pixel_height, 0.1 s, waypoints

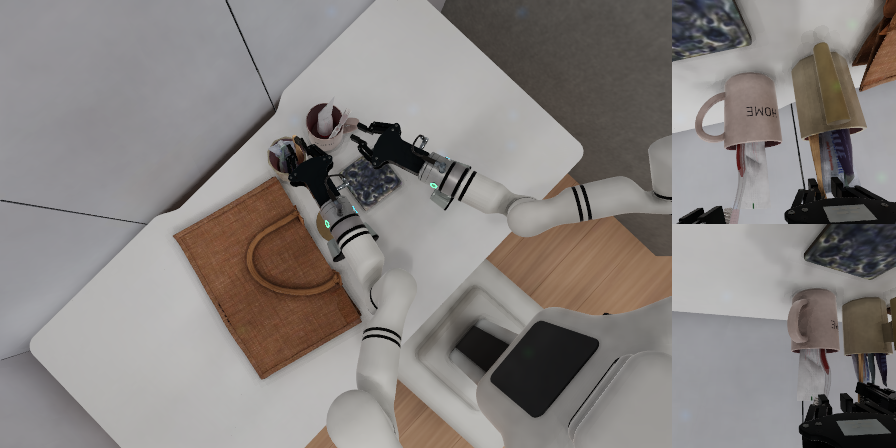R 45 752 220, -84 23 49, -50 5 -87, 19. L -73 758 194, -48 30 82, -87 -8 -48, 20. Camera 916, 0 100 7, 100 0 0

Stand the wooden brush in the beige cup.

R360134164500500500499 L298148158500499500501
